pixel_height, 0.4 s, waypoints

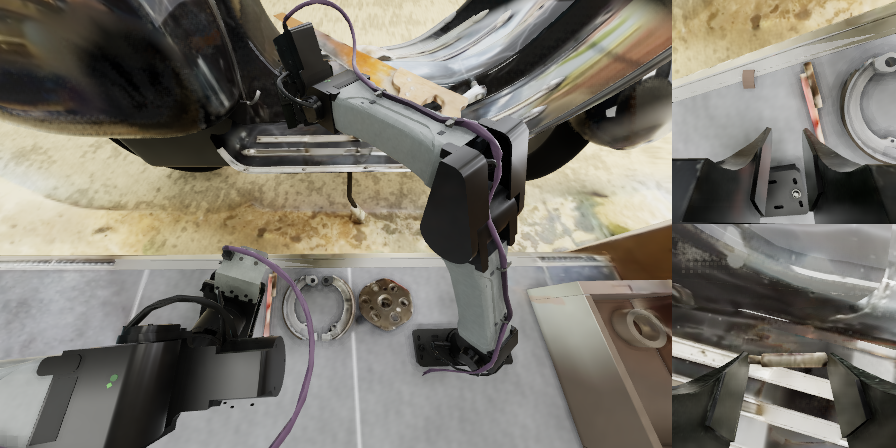R -59 386 480, -19 53 83, 96 -7 27, 71. L -165 437 45, 1 72 70, 95 22 -24, 28. Camera 549, 2 91 41, 100 -2 0

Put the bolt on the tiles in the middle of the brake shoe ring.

R314137157488503505459 L244286113495485502499
